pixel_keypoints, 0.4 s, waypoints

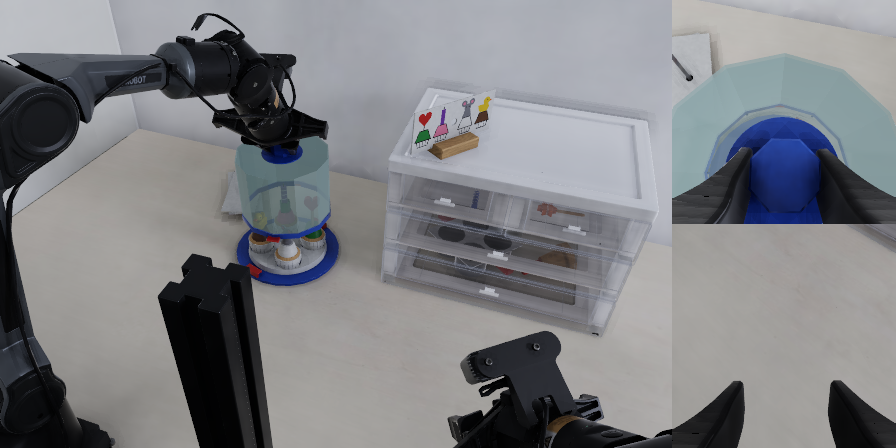R 145 196 567, -26 14 96, 93 -22 28, 45. L -84 -122 862, 14 27 95, 98 13 -17, 32. Camera 657, 0 -78 -62

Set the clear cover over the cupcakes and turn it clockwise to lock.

R717831499613807499672774500 L427354524457408522435404518
